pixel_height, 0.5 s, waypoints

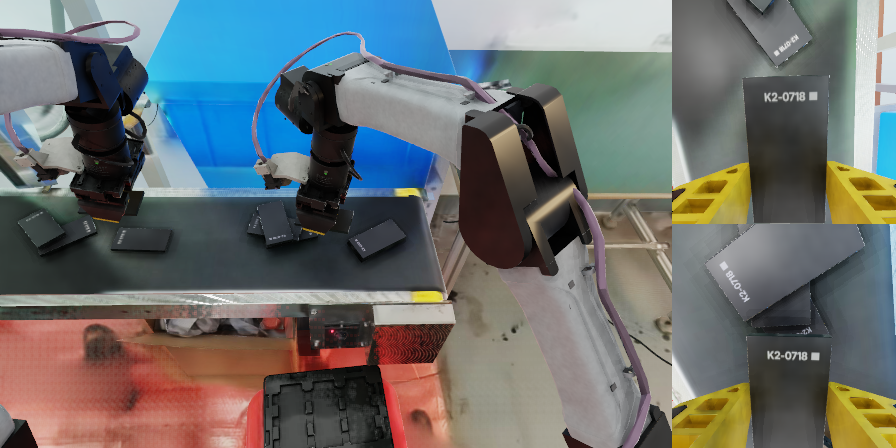R -12 519 434, -12 99 -1, 23 3 97, 44. L -321 486 430, -24 97 9, 3 -9 100, 44. Camera 577, 2 78 62, 100 -3 0

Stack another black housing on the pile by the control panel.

R355202087503453510489 L149216068492499508489
